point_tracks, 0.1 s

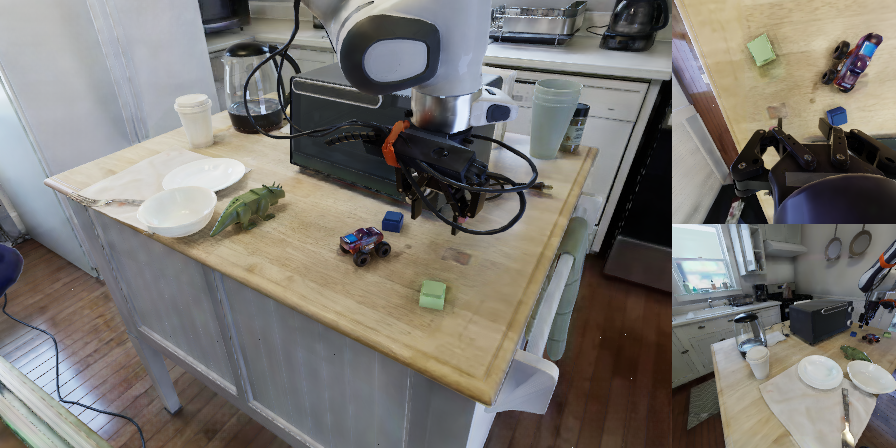R 157 -4 657, 8 80 60, -75 -35 57, 68. Camera 412, -4 -83 -55
0: (440.8, 153.0, 0.585)
1: (461.3, 231.5, 0.632)
2: (412.1, 212.4, 0.682)

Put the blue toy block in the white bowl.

0: (413.8, 140.5, 0.565)
1: (439.9, 212.6, 0.632)
2: (387.1, 196.5, 0.670)
